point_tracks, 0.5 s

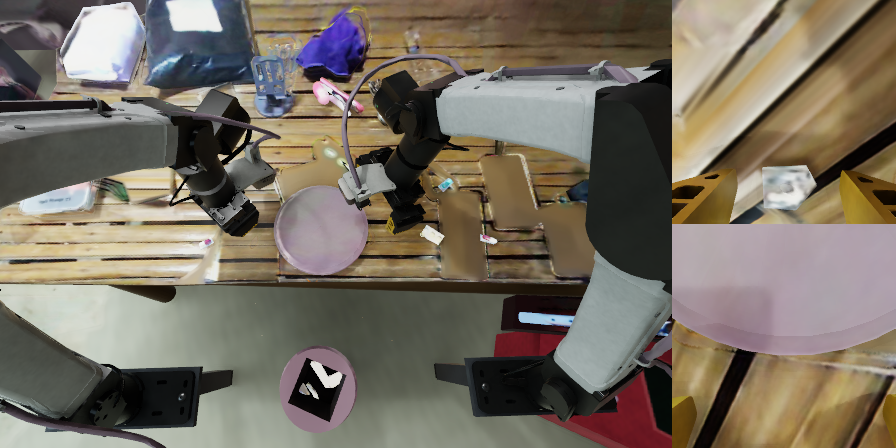R 78 -39 612, -30 50 81, -44 -83 35, 93. L -189 -18 601, -1 37 93, 73 64 -25, 52. Camera 1037, 1 -37 -93
0: (409.1, 160.8, 0.514)
1: (393.0, 228.3, 0.592)
2: (363.7, 179.4, 0.631)
10: (209.9, 181.9, 0.490)
11: (245.9, 226.7, 0.592)
12: (220.2, 201.7, 0.610)

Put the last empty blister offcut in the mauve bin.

0: (409.2, 160.8, 0.514)
1: (393.0, 228.4, 0.592)
2: (363.5, 179.2, 0.631)
10: (209.6, 187.7, 0.494)
11: (242.4, 230.8, 0.596)
12: (221.1, 208.8, 0.612)
